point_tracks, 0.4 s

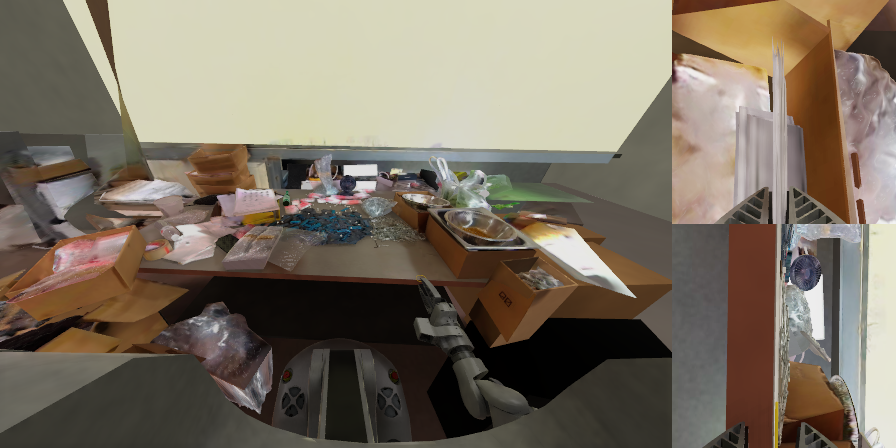R 335 232 723, -2 -51 86, 0 -86 -51, 27. L -561 445 550, -41 53 75, 24 -72 64, 8. Base. Camera 564, 0 -86 -51
0: (438.4, 312.8, 0.620)
1: (421.7, 288.5, 0.735)
2: (424.6, 280.0, 0.711)
10: (127.0, 380.1, 0.460)
11: (148.4, 370.5, 0.559)
12: (139.9, 382.2, 0.541)
base: (0.000, 0.000, 0.000)

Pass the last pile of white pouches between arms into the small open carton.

0: (437.3, 310.4, 0.626)
1: (421.8, 284.5, 0.735)
2: (423.1, 280.5, 0.724)
10: (138.7, 380.9, 0.485)
11: (156.5, 372.9, 0.581)
12: (150.3, 381.8, 0.567)
base: (0.000, 0.000, -0.001)
